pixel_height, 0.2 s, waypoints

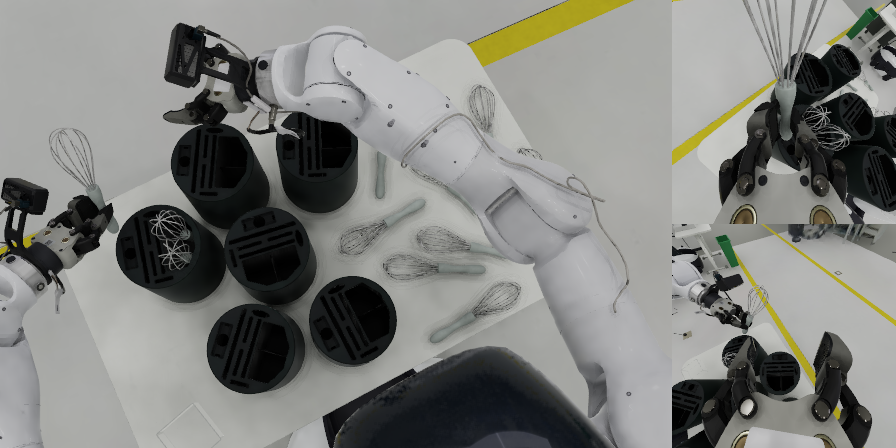R -227 769 358, -94 34 9, 9 0 100, 84. L -379 940 225, 47 47 75, 88 -33 -35, 11. Camera 1227, 0 98 21, 100 0 0

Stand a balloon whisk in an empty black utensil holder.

R173089457500500501501 L110196290503500499489
